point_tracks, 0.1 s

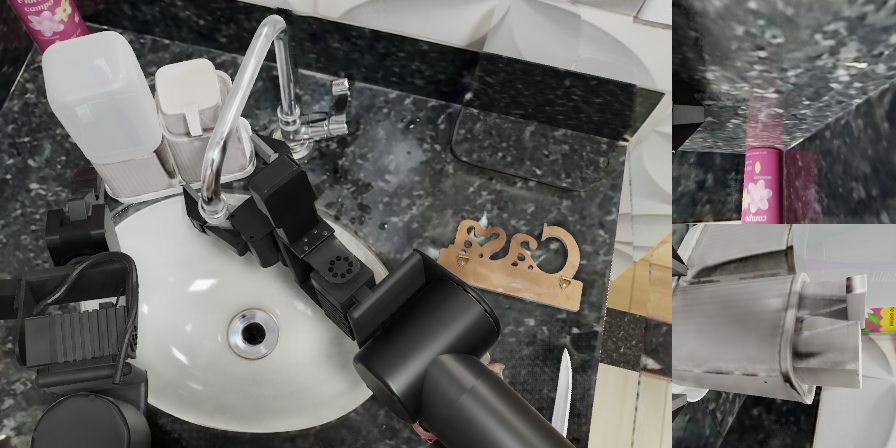R -122 -62 803, -63 -60 50, 76 -60 23, 83. L -263 -46 803, -18 -70 69, -1 -70 -71, 0. Camera 750, 0 -36 -93
0: (289.3, 234.3, 0.743)
1: (183.7, 195.0, 0.791)
2: (260.3, 138.7, 0.815)
10: (84.5, 263.3, 0.720)
11: (88.3, 173.7, 0.796)
12: (92.8, 187.6, 0.810)

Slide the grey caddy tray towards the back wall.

0: (284.8, 236.3, 0.742)
1: (178.6, 197.4, 0.789)
2: (255.4, 140.2, 0.813)
10: (91.0, 262.5, 0.720)
11: (95.5, 172.9, 0.796)
12: (99.8, 186.8, 0.810)
